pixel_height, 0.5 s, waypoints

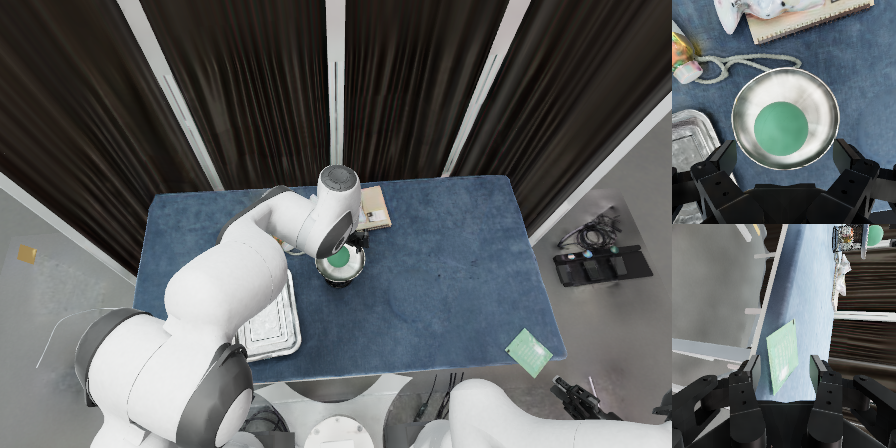R 546 1127 106, -54 39 75, -22 -92 32, 45. L -4 984 429, 0 100 0, 100 0 -9, 85. Camera 1171, -1 89 45, 100 1 0

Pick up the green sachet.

R561386050501501500500 L340248187
